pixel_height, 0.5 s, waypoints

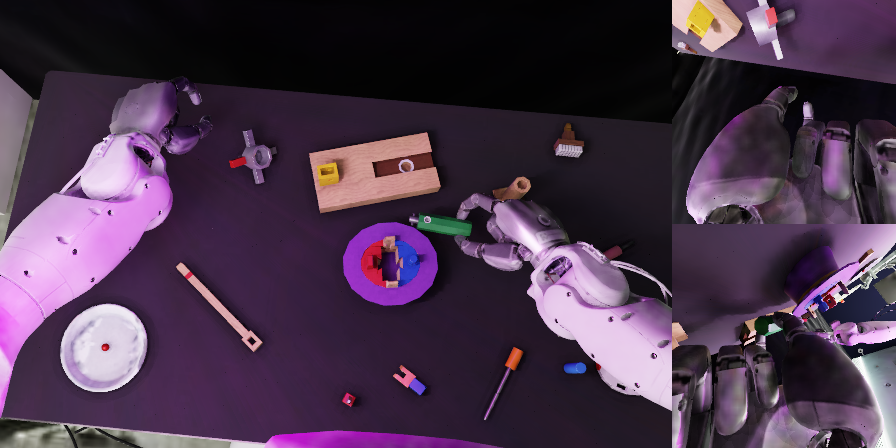R 200 897 231, -62 77 13, -20 0 -98, 23, tips -45 -80 198, -43 -113 198, -24 -78 97, -4 -79 90, 16 -86 80. L -212 837 408, 40 84 37, -49 -14 86, 22, tips -43 84 193, -41 114 193, -24 82 99, -5 83 92, 16 87 82. Camera 953, 0 97 26, 100 0 0

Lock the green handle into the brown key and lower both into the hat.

R462229056500500500477i500500500 L131140046487452492502t500501500i500499500
